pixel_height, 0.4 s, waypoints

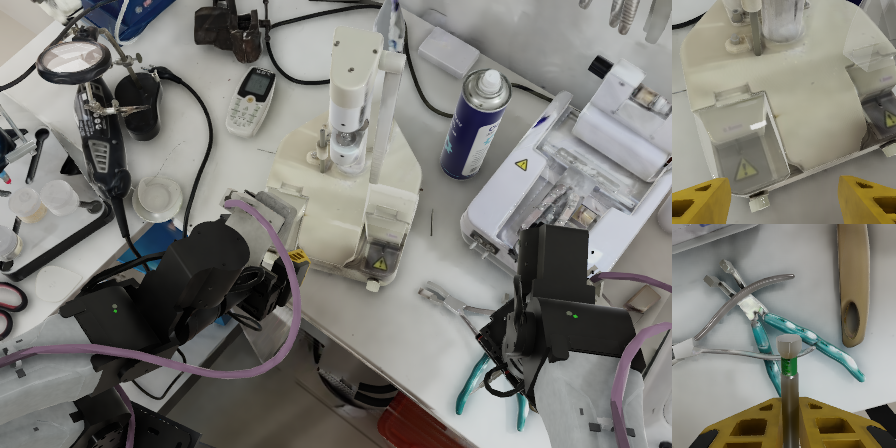R 204 725 140, 14 98 14, 58 3 -81, 7. L -71 721 270, 48 61 64, 82 -4 -58, 54. Camera 831, 0 92 38, 100 0 0

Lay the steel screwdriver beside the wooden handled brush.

R567375087491504489493 L271243106503498503501
